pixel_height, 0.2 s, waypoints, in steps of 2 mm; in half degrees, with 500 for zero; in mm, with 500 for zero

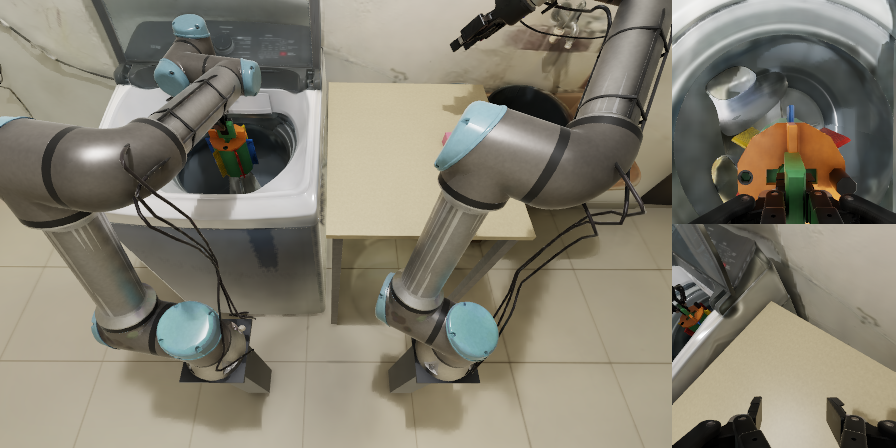R 325 493 836, -55 81 20, 70 31 65, 61. L -328 742 793, 0 100 1, 2 -1 100, 16. Camera 1611, 1 85 52, 100 -2 0

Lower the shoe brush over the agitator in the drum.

R461046559500500500499 L229141408499500500484
